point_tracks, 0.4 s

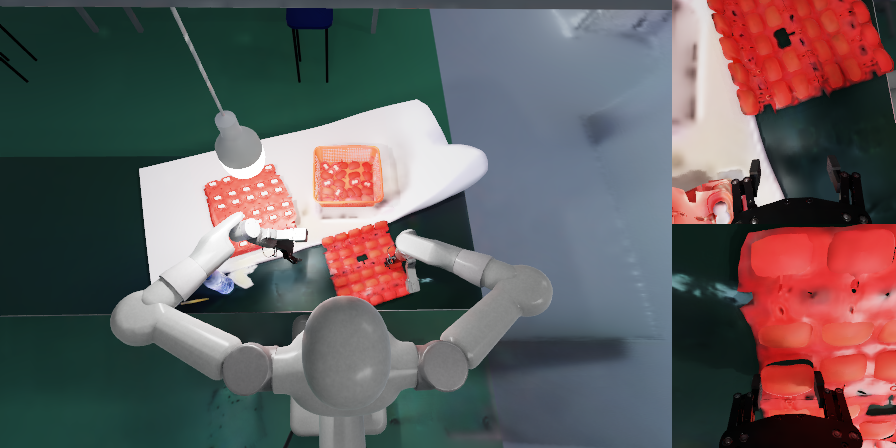R 238 154 1271, -2 35 94, -96 26 -12, 52. L -139 94 1156, 56 28 78, 1 94 -35, 69. Camera 1272, 2 -35 -94
0: (401.6, 254.5, 1.158)
1: (403.5, 259.7, 1.275)
2: (386.6, 264.7, 1.267)
10: (274.8, 241.8, 1.062)
11: (297.7, 261.5, 1.140)
12: (298.4, 238.0, 1.172)

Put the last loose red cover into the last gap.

0: (401.5, 255.0, 1.162)
1: (402.8, 260.4, 1.278)
2: (387.5, 265.0, 1.270)
10: (274.9, 241.8, 1.062)
11: (297.8, 261.6, 1.140)
12: (298.4, 237.8, 1.172)
